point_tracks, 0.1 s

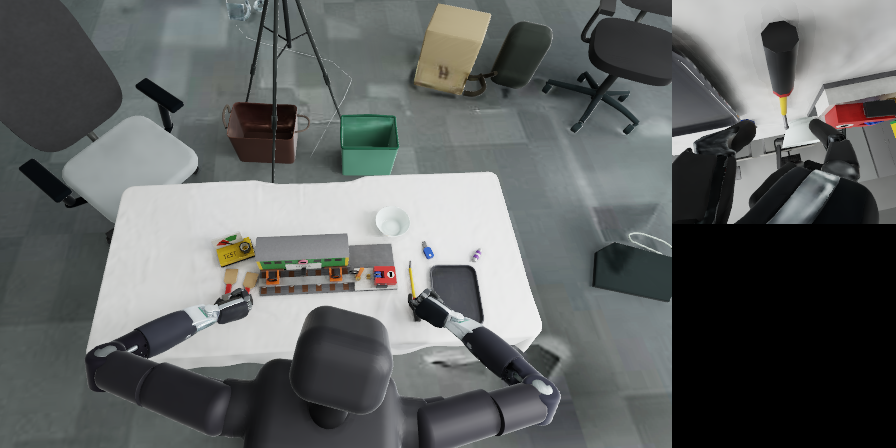R 258 224 1180, -16 -44 88, -98 -6 -21, 47, tips 17 7 127, 21 82 148, 6 39 86, -11 34 83, -29 33 81. L -285 217 1172, 16 -43 89, 98 19 -8, 28, tips -35 9 128, -33 69 144, -11 34 85, 6 36 82, 22 39 80. Camera 1197, 2 -46 -89
0: (434.4, 322.5, 1.074)
1: (429.5, 296.7, 1.187)
2: (409.2, 296.2, 1.173)
3: (0.017, 0.007, 0.127)
4: (0.021, 0.082, 0.148)
5: (0.006, 0.039, 0.086)
6: (-0.011, 0.034, 0.083)
7: (-0.029, 0.033, 0.081)
10: (227.4, 319.9, 1.066)
11: (250.9, 296.1, 1.171)
12: (235.9, 292.9, 1.174)
13: (-0.035, 0.009, 0.128)
14: (-0.033, 0.069, 0.144)
15: (-0.011, 0.034, 0.085)
16: (0.006, 0.036, 0.082)
17: (0.022, 0.039, 0.080)

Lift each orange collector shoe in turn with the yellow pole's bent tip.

0: (432.1, 327.8, 1.071)
1: (429.4, 299.4, 1.180)
2: (408.8, 299.6, 1.170)
10: (227.3, 319.9, 1.066)
11: (252.1, 296.4, 1.170)
12: (234.7, 292.7, 1.175)
